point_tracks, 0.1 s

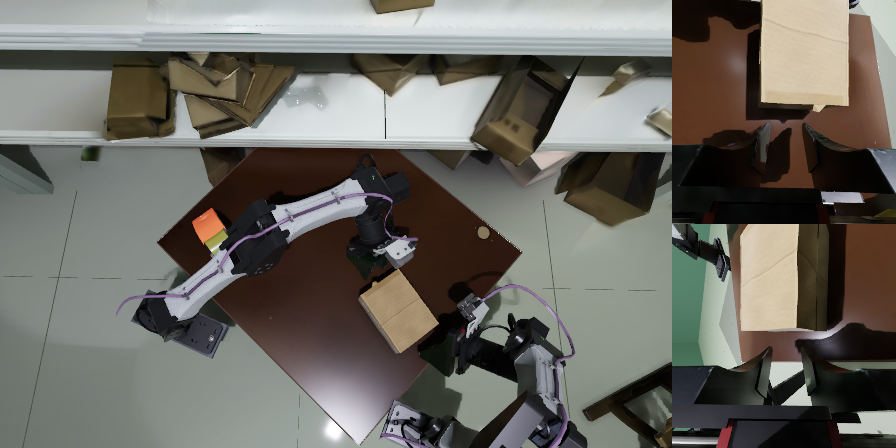R 206 270 952, -77 -20 60, 63 -24 73, 46. L 90 105 1009, 30 89 35, -78 44 -44, 50. Camera 1039, 0 -29 -96
0: (485.0, 370.3, 0.879)
1: (423.6, 355.3, 0.927)
2: (438.1, 341.6, 0.976)
10: (360.6, 223.4, 0.966)
11: (363.6, 277.1, 0.993)
12: (386.2, 262.5, 1.024)

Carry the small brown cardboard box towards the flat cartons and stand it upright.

0: (485.7, 370.2, 0.879)
1: (424.2, 355.2, 0.927)
2: (438.8, 341.2, 0.976)
10: (360.7, 223.4, 0.966)
11: (364.1, 277.4, 0.991)
12: (386.7, 262.7, 1.022)
